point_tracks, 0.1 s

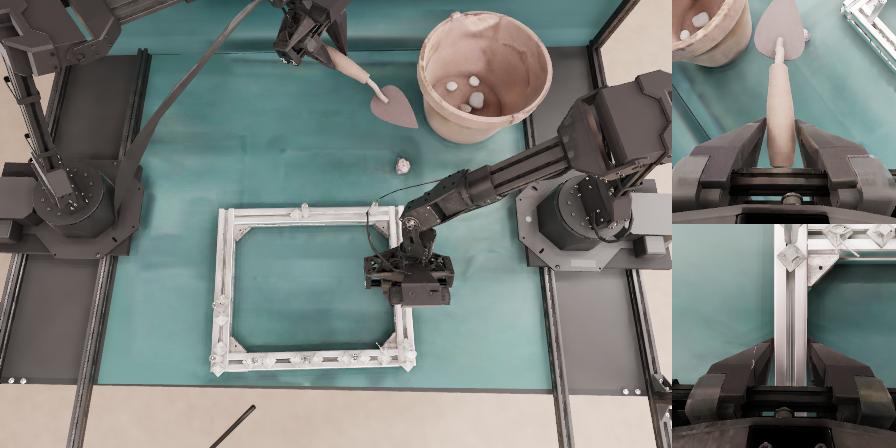R 123 143 873, 0 76 65, -100 1 -2, 30. L 3 -293 831, 51 50 70, -59 79 -13, 27. Camera 895, 1 -31 -95
0: (409.2, 254.9, 0.795)
1: (415.9, 301.2, 0.873)
2: (388.9, 301.6, 0.872)
10: (298.8, 1.0, 0.748)
11: (329.6, 67.5, 0.828)
12: (345.3, 47.8, 0.835)

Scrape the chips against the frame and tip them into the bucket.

0: (409.0, 254.9, 0.795)
1: (407.7, 301.4, 0.873)
2: (396.9, 301.6, 0.872)
10: (322.2, 22.7, 0.810)
11: (347.8, 83.7, 0.887)
12: (358.7, 70.2, 0.896)
